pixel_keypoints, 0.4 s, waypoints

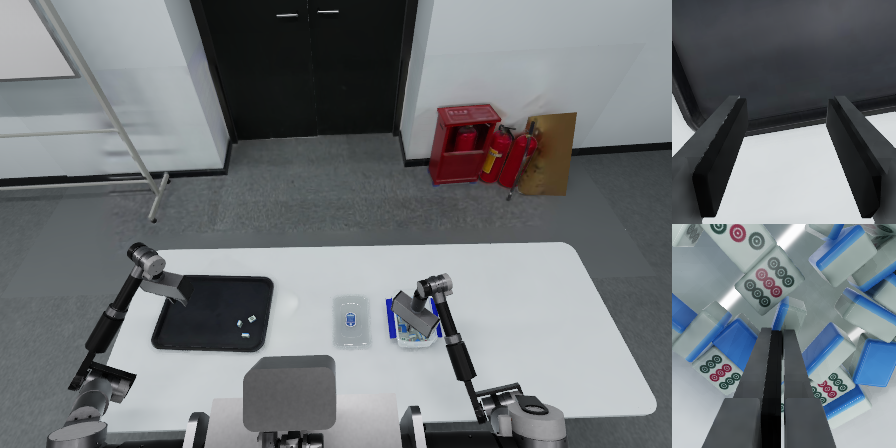R 260 371 1270, 2 63 78, 73 52 -44, 0. L -515 255 1177, 2 62 79, 97 17 -16, 32. Camera 1258, -2 -63 -78

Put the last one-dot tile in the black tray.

R579632493571651494575657494 L329589501349618501338614500
